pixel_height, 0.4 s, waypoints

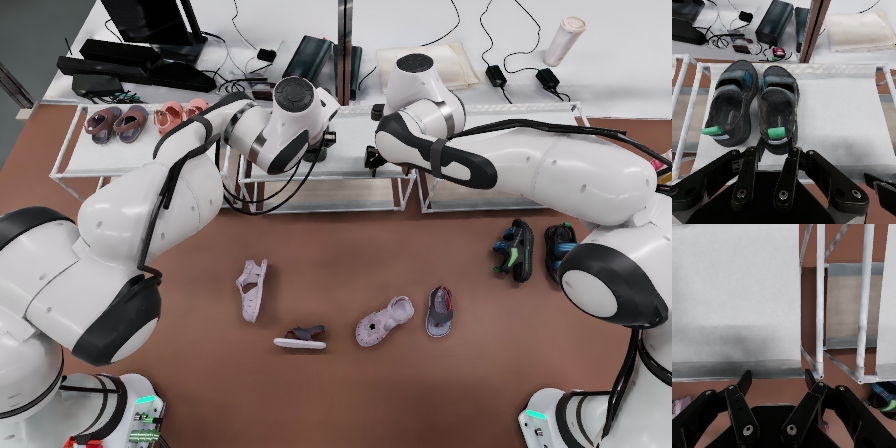R 143 819 571, -1 100 0, 100 1 3, 85. L -71 778 630, 1 91 41, 100 -2 2, 36. Camera 1012, 0 89 46, 100 0 0

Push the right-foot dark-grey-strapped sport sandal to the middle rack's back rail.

R389177179499500499499 L313145231499502502501
